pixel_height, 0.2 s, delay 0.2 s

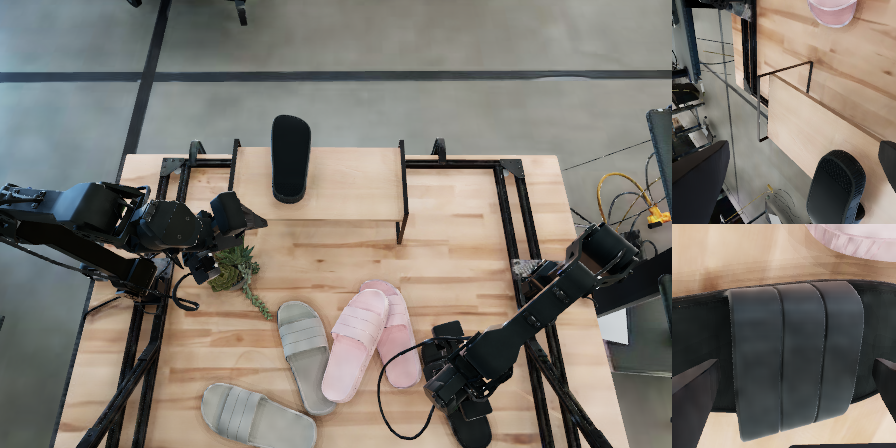R 248 985 112, 0 100 0, -26 0 97, 79. L -151 694 310, 73 62 28, -63 77 -7, 79. Camera 1047, 0 90 43, 100 0 0

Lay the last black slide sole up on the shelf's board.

R451375041500501500501 L248232354500500500501
